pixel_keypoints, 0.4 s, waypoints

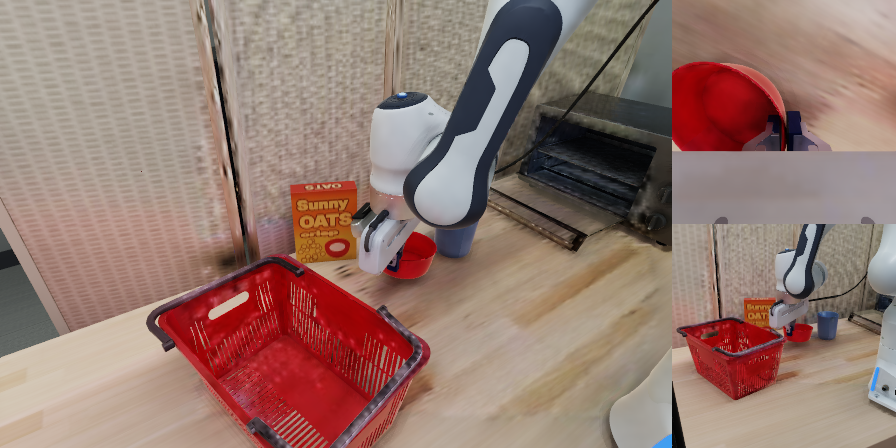R 107 68 703, 6 80 59, -54 52 -66, 4. Camera 502, -2 -85 -53

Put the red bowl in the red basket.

R555399316550499336550509334
